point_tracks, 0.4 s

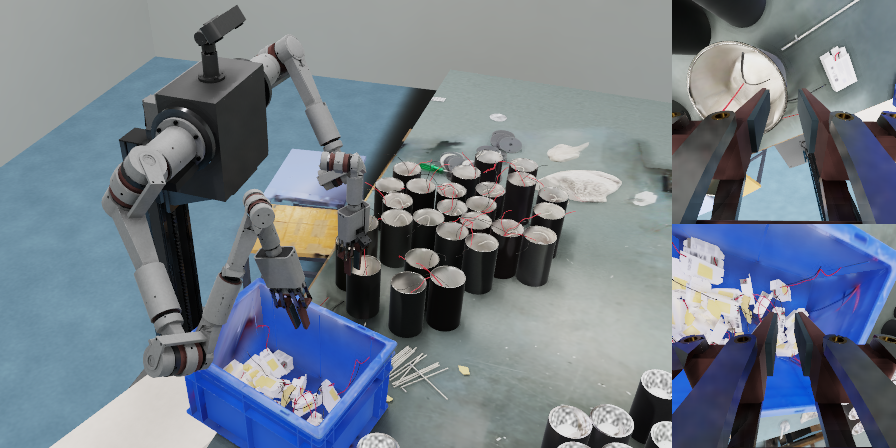R -78 215 1574, 27 83 49, 90 -3 -44, 15. L 44 115 1909, -1 82 57, -73 38 -57, 26. Camera 1347, 0 -83 -56
0: (284.3, 278.5, 1.515)
1: (293.8, 320.9, 1.582)
2: (307.8, 321.4, 1.566)
10: (353.5, 230.2, 1.841)
11: (346.4, 270.4, 1.896)
12: (358.5, 263.3, 1.922)

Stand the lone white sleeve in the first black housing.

0: (284.4, 278.5, 1.515)
1: (293.7, 321.1, 1.582)
2: (307.8, 321.6, 1.566)
10: (353.4, 224.4, 1.830)
11: (346.3, 265.1, 1.884)
12: (358.6, 257.9, 1.910)
